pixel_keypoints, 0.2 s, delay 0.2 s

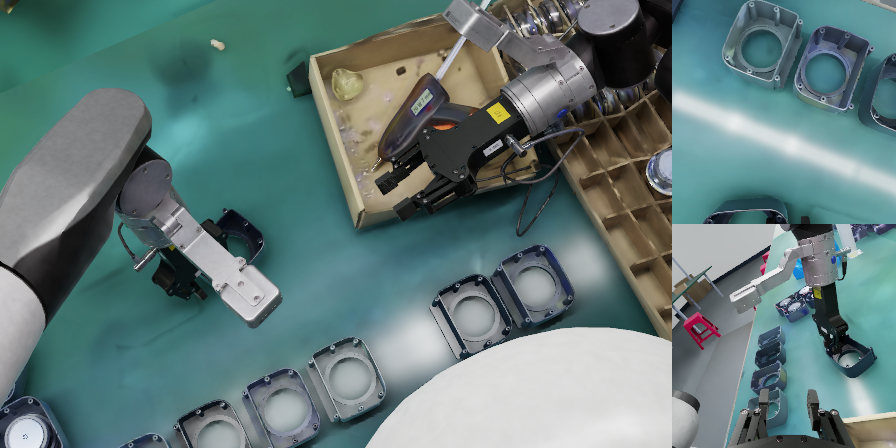R 64 -31 957, -82 56 5, -37 -60 71, 36. L -141 59 1068, 20 45 87, -66 72 -22, 25. Camera 1074, 0 -29 -96

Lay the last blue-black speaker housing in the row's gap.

R666349500578479498552426502 L335513506357608505388559506
